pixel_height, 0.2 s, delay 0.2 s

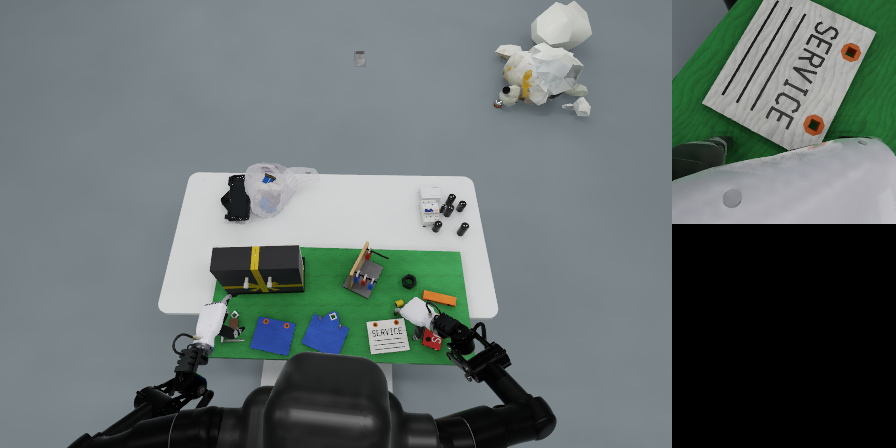R 242 1247 278, -42 86 -28, -56 0 83, 86, tips -57 92 190, -58 193 200, -63 120 151, -83 124 141, -103 129 132. L -289 1123 291, 67 64 38, -24 -29 93, 91, tips 33 88 185, 33 209 191, 43 126 146, 64 131 139, 85 135 132. Camera 1286, 1 88 47, 100 -1 0

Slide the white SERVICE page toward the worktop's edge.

R403330041500503500497t500500500i500500500
